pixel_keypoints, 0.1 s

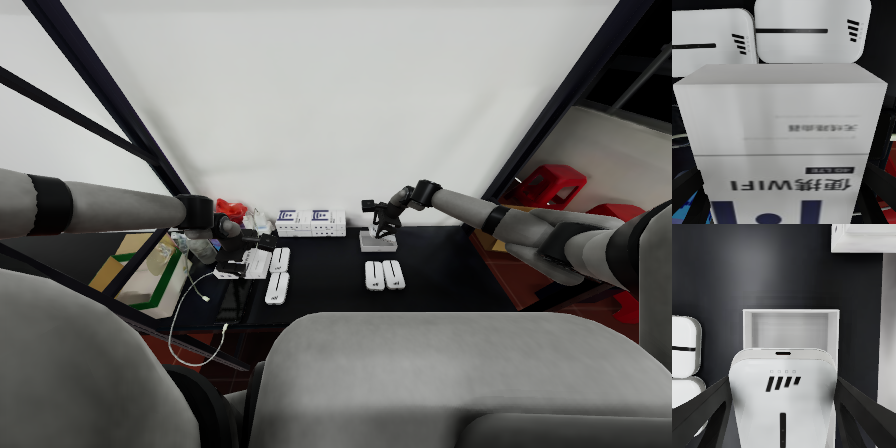R 153 21 703, -38 65 66, -1 -71 70, 63. L -269 113 564, 0 69 72, 1 72 -69, 86. Base. Camera 609, 0 -70 -72

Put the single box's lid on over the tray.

R558474504541519509539499498 L395518500405578506415537495 B500500500
